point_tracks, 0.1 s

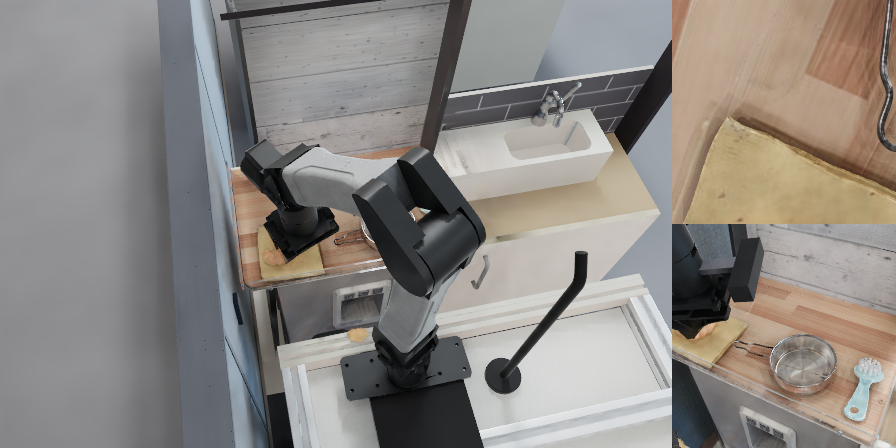R -90 49 992, 3 36 93, 55 77 -31, 24. Camera 903, 1 -52 -85
0: (273.9, 228.0, 0.880)
1: (276.7, 242.4, 0.999)
2: (290.0, 262.5, 0.985)

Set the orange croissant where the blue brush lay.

0: (275.6, 210.1, 0.852)
1: (282.6, 232.7, 0.967)
2: (288.9, 242.1, 0.961)
